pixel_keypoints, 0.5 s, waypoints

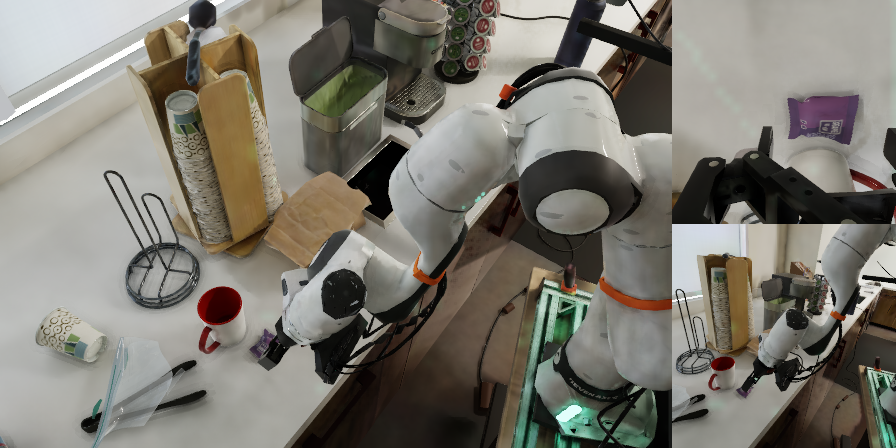R -116 233 1051, -38 39 84, -50 68 -54, 81. Camera 1026, 0 -62 -79

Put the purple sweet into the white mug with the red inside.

R448657538443650532418707535
